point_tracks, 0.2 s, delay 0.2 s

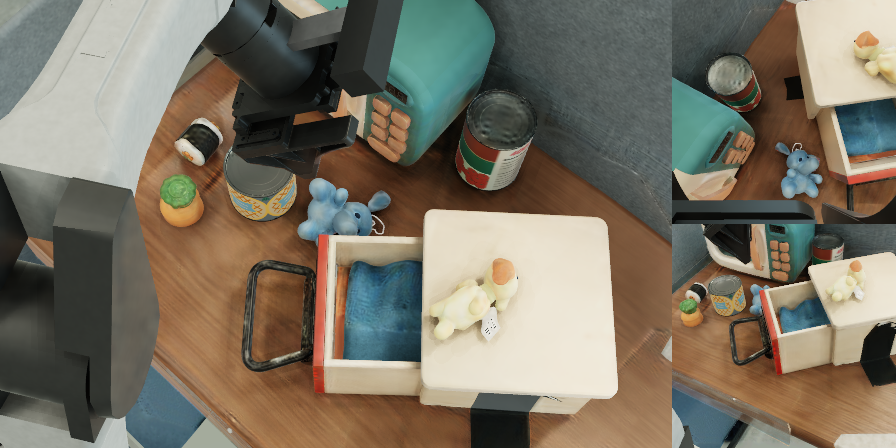R -21 -72 741, 56 43 71, -20 90 -39, 61. Camera 770, 0 -42 -91
0: (214.0, 52.8, 0.656)
1: (320.8, 94.3, 0.757)
2: (299.9, 179.6, 0.726)

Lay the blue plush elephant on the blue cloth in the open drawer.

0: (213.5, 60.4, 0.681)
1: (315.5, 119.7, 0.778)
2: (282.2, 197.3, 0.742)
